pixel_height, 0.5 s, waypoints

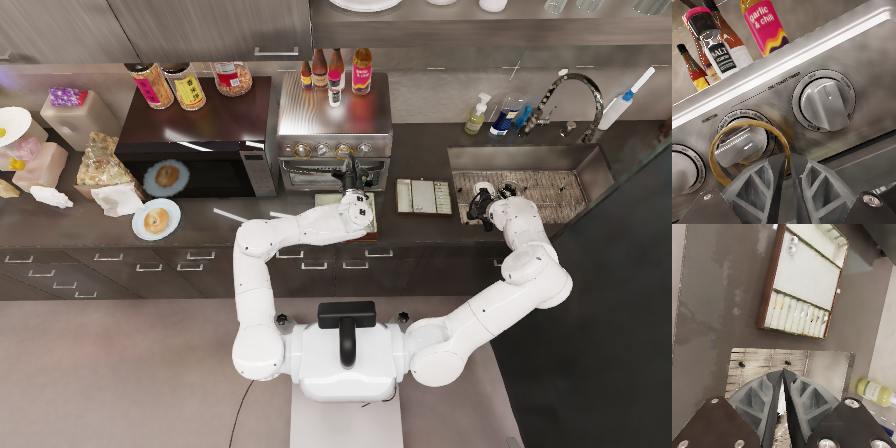R 476 1119 653, -13 81 58, -18 -59 79, 0. L 45 991 776, -1 5 100, 89 45 -1, 3. Camera 1253, -1 88 47, 100 1 0

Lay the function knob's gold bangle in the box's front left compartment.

R471208133500500500500 L349176254479507492497
